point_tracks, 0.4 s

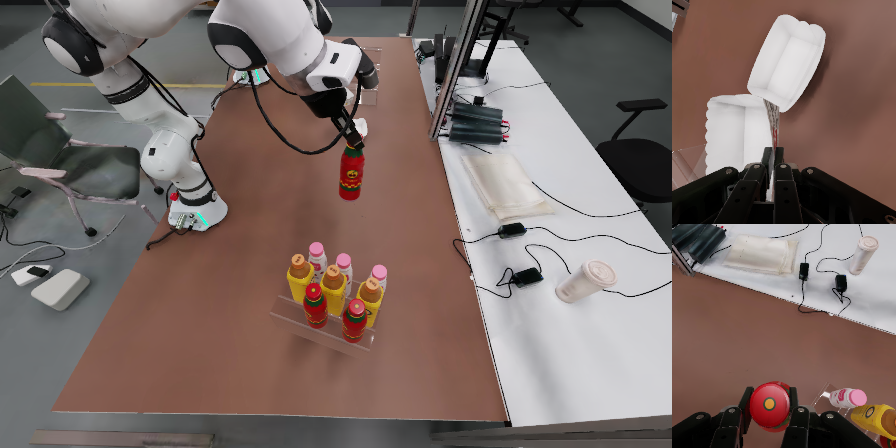R 42 -187 655, 47 37 80, 33 76 -55, 36. L -7 -615 1416, 45 47 76, -78 62 8, 2. Camera 930, 0 -59 -80
0: (328.4, 102.0, 0.559)
1: (350.4, 132.5, 0.671)
2: (359.7, 147.7, 0.639)
10: (322.6, 75.0, 1.325)
11: (332.8, 97.8, 1.417)
12: (336.5, 94.8, 1.415)

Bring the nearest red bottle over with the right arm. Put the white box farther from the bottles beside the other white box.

0: (349.8, 96.1, 0.594)
1: (369.8, 127.5, 0.698)
2: (374.1, 132.2, 0.688)
10: (314.0, 80.2, 1.326)
11: (325.5, 103.5, 1.411)
12: (329.0, 101.1, 1.407)
